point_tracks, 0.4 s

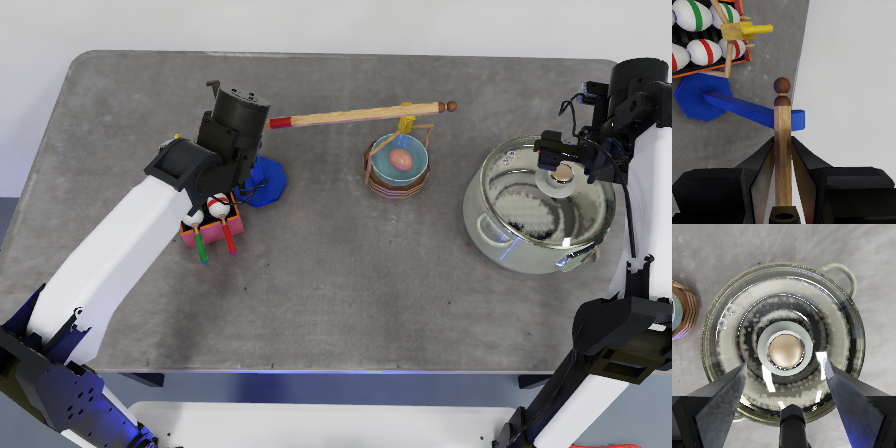R 379 -87 759, 5 16 99, 98 20 -8, 71. L -158 -150 730, -14 -42 89, -14 -89 -44, 15. Camera 852, 2 -45 -89
0: (608.8, 145.9, 0.641)
1: (541.3, 164.7, 0.763)
2: (598.4, 175.6, 0.755)
10: (229.8, 149.7, 0.623)
11: (232.0, 117.0, 0.722)
12: (237.4, 138.9, 0.738)

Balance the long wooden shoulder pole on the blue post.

0: (608.7, 145.9, 0.641)
1: (541.2, 164.7, 0.763)
2: (598.4, 175.7, 0.756)
10: (219.3, 127.0, 0.628)
11: (215.8, 108.7, 0.733)
12: (222.6, 120.1, 0.742)
